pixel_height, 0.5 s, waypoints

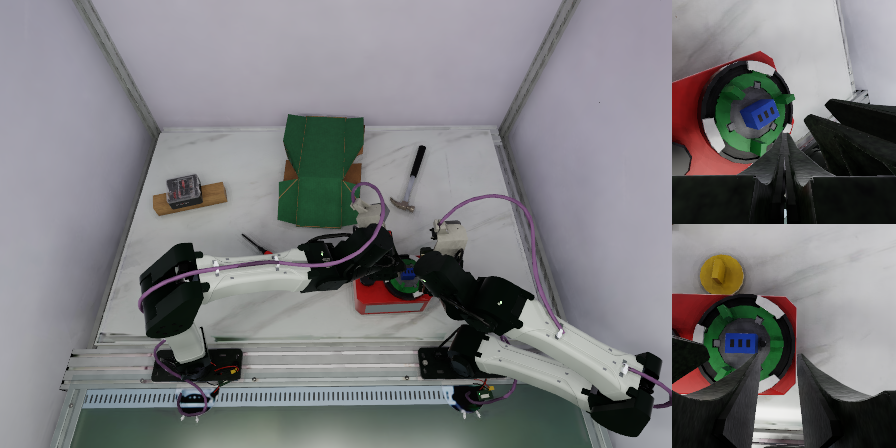R 213 790 358, -5 58 81, 100 -1 7, 31. L 149 784 365, 67 55 50, 72 -64 -27, 0. Camera 960, 0 86 51, 100 0 0

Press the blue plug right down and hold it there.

R425270133500501499499 L407268139500501500500
